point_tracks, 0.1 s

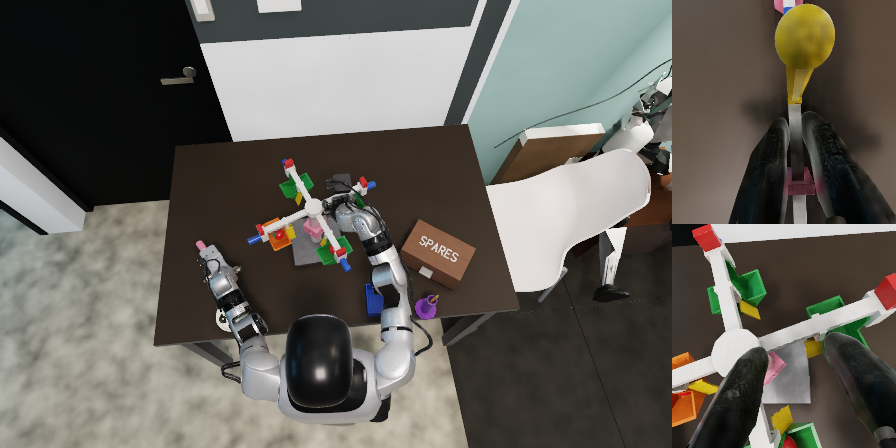R -1 -61 1094, -19 -29 94, 97 -23 13, 43. L -352 149 1247, -33 4 94, 77 -56 30, 8. Camera 1198, 1 -45 -89
0: (345.3, 212.9, 0.982)
1: (324.3, 203.8, 1.090)
2: (347.1, 198.5, 1.098)
10: (223.7, 275.9, 1.134)
11: (224.7, 269.9, 1.251)
12: (216.8, 275.4, 1.243)

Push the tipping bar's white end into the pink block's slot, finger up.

0: (350.6, 214.9, 0.982)
1: (326.9, 206.8, 1.088)
2: (349.6, 200.5, 1.099)
10: (222.8, 274.7, 1.126)
11: (222.8, 269.6, 1.242)
12: (217.1, 273.5, 1.236)
